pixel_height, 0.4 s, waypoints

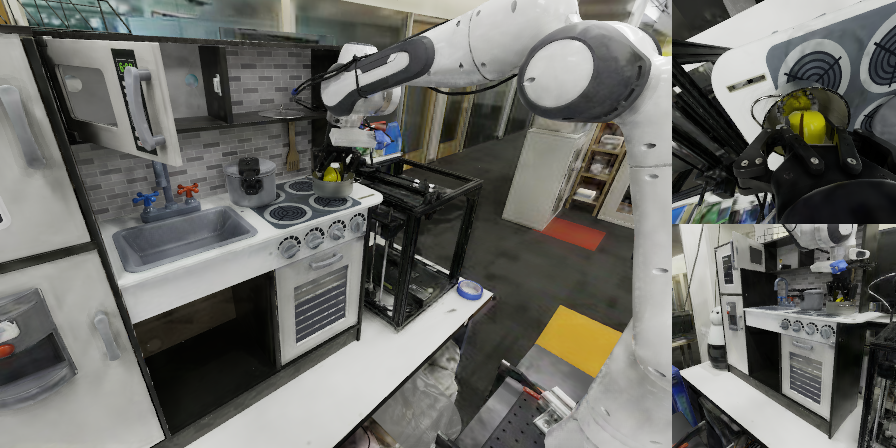R -5 321 871, -18 98 12, -92 -12 -36, 55. Camera 356, 2 46 89, 100 -3 0

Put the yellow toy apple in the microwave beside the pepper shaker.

R337155119516496509461
